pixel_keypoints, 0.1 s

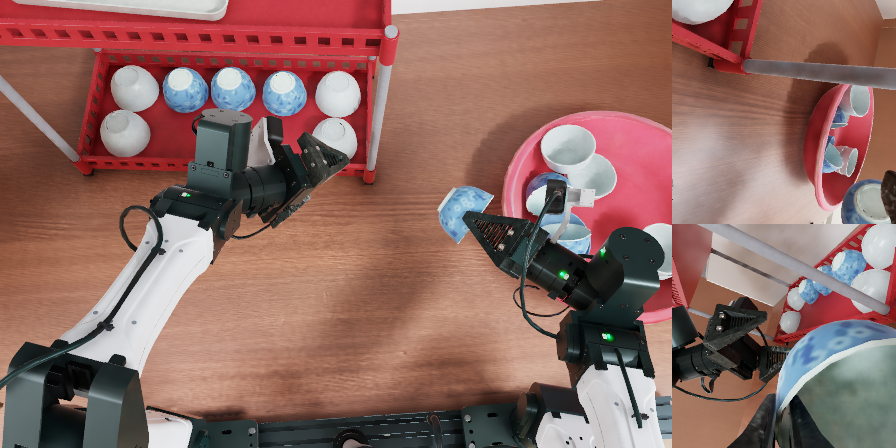R 178 -6 715, -77 -53 35, 38 6 92, 6. L -22 -66 787, 70 -18 69, 56 -46 -69, 96. Camera 899, 0 -33 -95

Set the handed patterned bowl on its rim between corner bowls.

R688562549599511533600512526 L450470478550424445516519446
